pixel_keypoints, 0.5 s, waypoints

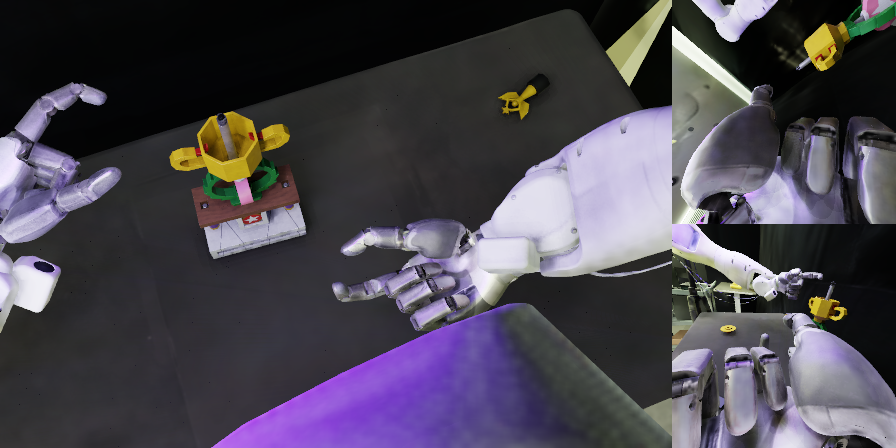R 12 48 621, -97 -7 -24, 19 -85 -50, 37, tips -32 -73 202, -27 -116 199, -14 -76 99, 6 -79 90, 22 -88 79. L -222 -76 584, 96 -27 10, -29 -88 37, 74, tips -55 56 198, -52 142 199, -18 73 100, 1 74 93, 22 80 85. Camera 789, 0 -38 -93

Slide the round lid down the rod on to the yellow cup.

R618577500505604502517532498t500500500i500501500 L157432498280336516293464516t500500500i500500500r500500500
